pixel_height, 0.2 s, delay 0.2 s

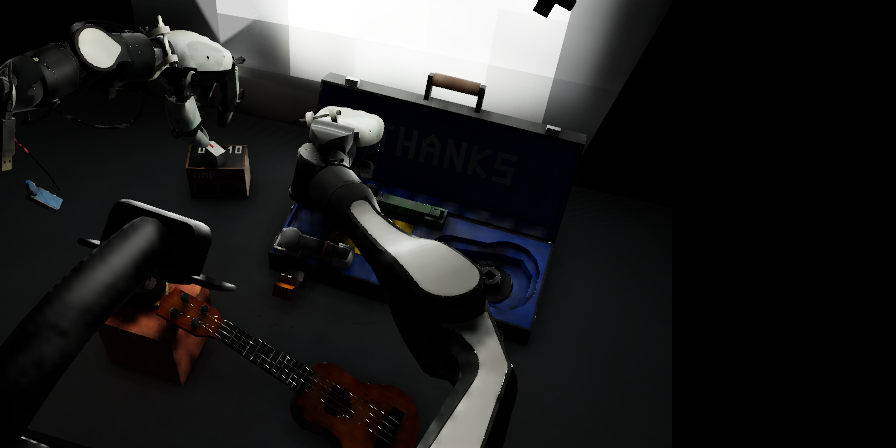R -20 879 801, -60 74 31, 49 2 87, 16, tips -48 -92 64, -48 -49 69, -30 -74 2, -42 -74 -12, -52 -71 -29. L -171 810 836, 28 93 -25, 51 7 86, 30, tips 10 -98 78, 11 -41 79, 18 -73 14, 36 -72 5, 55 -70 -2. Camera 938, 0 77 64, 100 0 0

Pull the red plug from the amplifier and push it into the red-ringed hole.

R322183057500500500514t500496501i500503501 L212130128500500500506t500501500i500499500
